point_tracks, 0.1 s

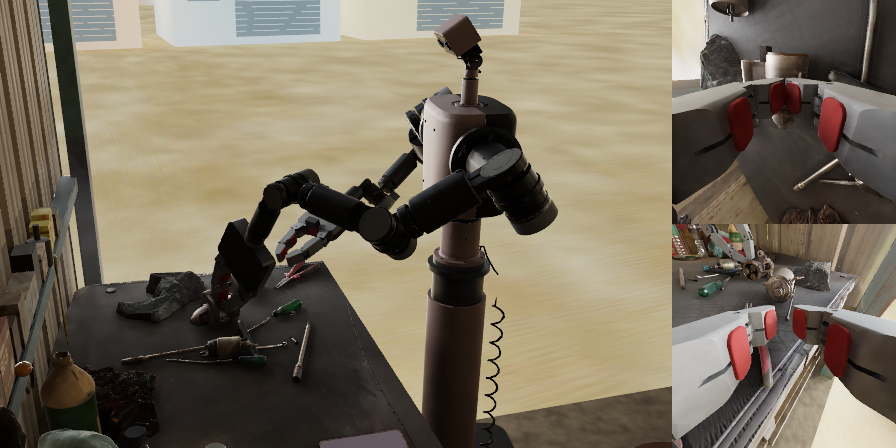R -157 104 2101, -60 55 -58, -77 -22 59, 25. L -287 202 1773, -38 62 68, 55 75 -37, 11. Base. Camera 856, 0 -94 -34
0: (308.6, 236.3, 2.170)
1: (289.0, 260.9, 2.088)
2: (278.0, 257.0, 2.114)
10: (235.6, 277.1, 1.691)
11: (224.9, 309.1, 1.767)
12: (218.9, 299.5, 1.778)
base: (0.000, 0.000, 0.000)

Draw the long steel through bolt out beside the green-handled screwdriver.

0: (309.9, 237.4, 2.164)
1: (289.3, 262.0, 2.082)
2: (276.6, 256.9, 2.118)
10: (235.6, 277.1, 1.691)
11: (224.9, 309.1, 1.767)
12: (219.0, 299.5, 1.778)
